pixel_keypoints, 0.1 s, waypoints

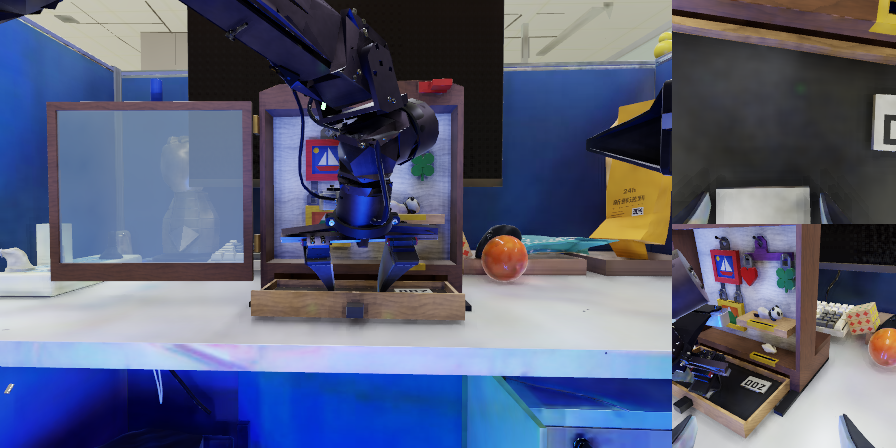R 243 -64 362, -47 -2 88, 88 -2 47, 67. L 24 75 505, -4 85 52, 100 -1 9, 52. Camera 124, 0 -100 -3

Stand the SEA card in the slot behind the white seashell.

R916344498758380501813391496 L526469505552602502488604503
